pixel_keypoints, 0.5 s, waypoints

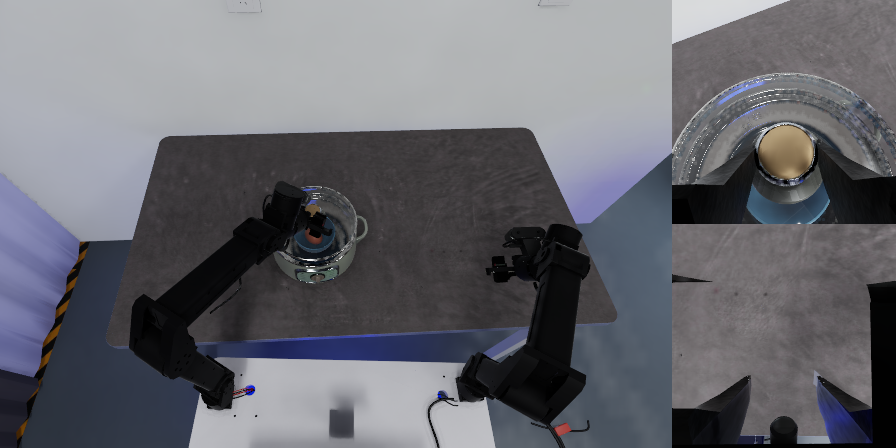R 426 112 910, -5 13 99, 100 -5 5, 54. L -62 -29 931, 35 -24 90, 88 40 -24, 47. Camera 986, 2 -53 -85

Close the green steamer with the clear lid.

R697567500654568500685566500 L454505513479490517472485506
